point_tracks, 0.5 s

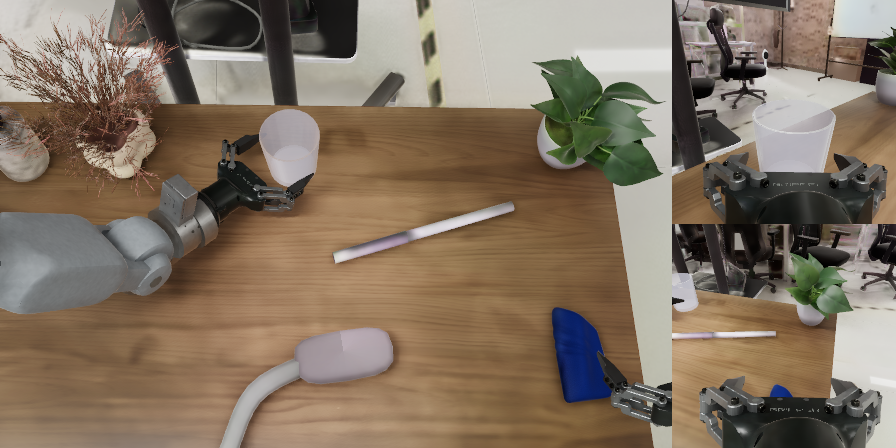R 365 143 846, -22 -50 84, 97 -22 12, 102. L -71 -109 1075, 65 -51 56, 73 63 -27, 101. Camera 996, 0 -39 -92
0: (702.0, 414.1, 0.746)
1: (590.5, 353.8, 0.839)
2: (682.6, 329.9, 0.854)
10: (232.6, 191.1, 1.008)
11: (318.2, 177.2, 1.058)
12: (262.3, 129.8, 1.091)

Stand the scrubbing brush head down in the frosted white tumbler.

10: (200.6, 217.7, 0.964)
11: (291.4, 205.8, 1.018)
12: (235.1, 154.2, 1.051)
